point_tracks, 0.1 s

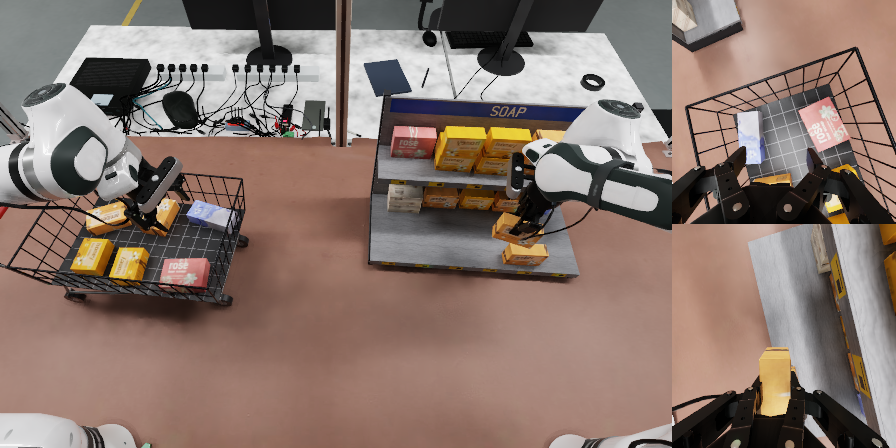R 441 3 938, -13 56 82, 28 -77 57, 34. L -370 -22 882, 23 51 83, -41 82 -40, 82. Camera 1011, 0 -54 -84
0: (544.0, 194.8, 0.840)
1: (515.6, 233.8, 0.923)
2: (516.0, 216.7, 0.954)
10: (141.8, 182.9, 0.782)
11: (162.3, 232.7, 0.861)
12: (187.9, 196.7, 0.902)

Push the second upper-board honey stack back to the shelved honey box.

0: (555.6, 200.9, 0.849)
1: (531.6, 233.2, 0.944)
2: (530.4, 226.3, 0.955)
10: (127.8, 182.2, 0.797)
11: (149.1, 231.4, 0.875)
12: (171.1, 195.2, 0.920)
